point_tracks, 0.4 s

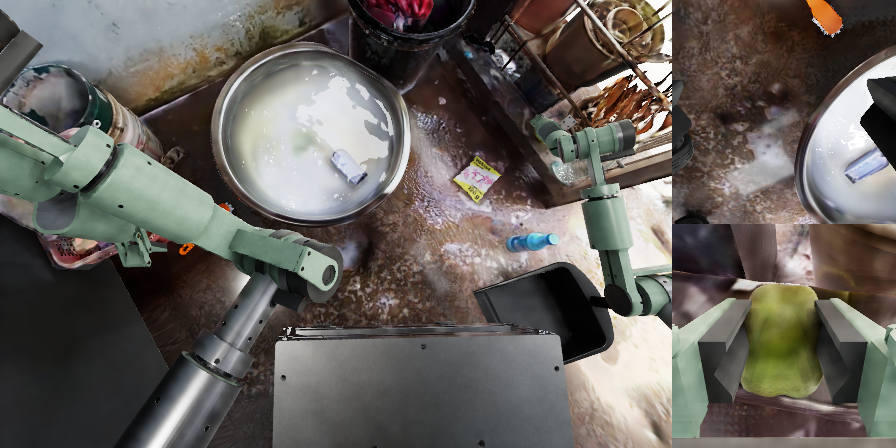R 619 -278 844, 46 -38 80, 67 75 -3, 31. L -290 -3 482, -5 19 98, -3 -98 18, 75. Camera 896, 8 -17 -98
0: (552.0, 135.2, 0.749)
1: (540.3, 123.2, 0.845)
2: (552.3, 136.0, 0.844)
10: (111.9, 203.7, 0.364)
11: (165.2, 194.5, 0.490)
12: (160.8, 250.4, 0.473)

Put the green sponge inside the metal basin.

0: (525.4, 143.4, 0.726)
1: (514.0, 125.8, 0.816)
2: (518.8, 130.4, 0.819)
10: (111.8, 203.7, 0.364)
11: (165.1, 194.5, 0.490)
12: (160.7, 250.4, 0.473)
